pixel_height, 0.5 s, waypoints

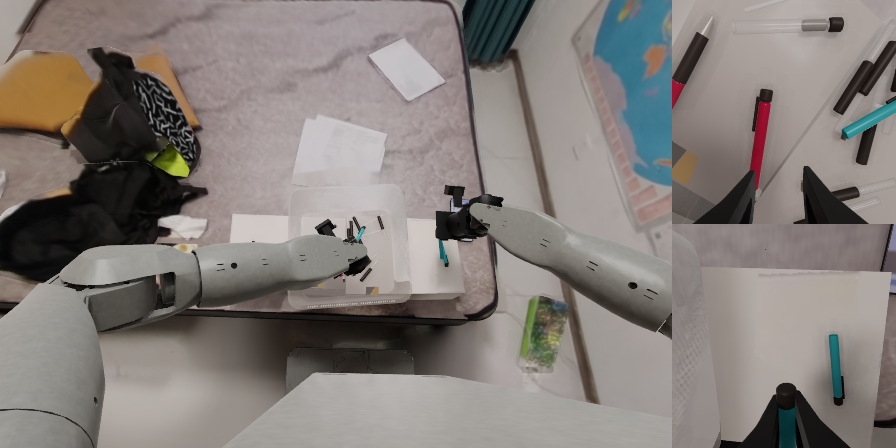R 284 848 313, -16 97 18, 99 16 0, 9. L 14 897 255, -9 96 27, 83 -8 56, 29. Base. Head 0 68. Camera 1094, 0 93 37, 100 0 0

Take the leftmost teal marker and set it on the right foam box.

R441235209497499489491 L338260184500499501501
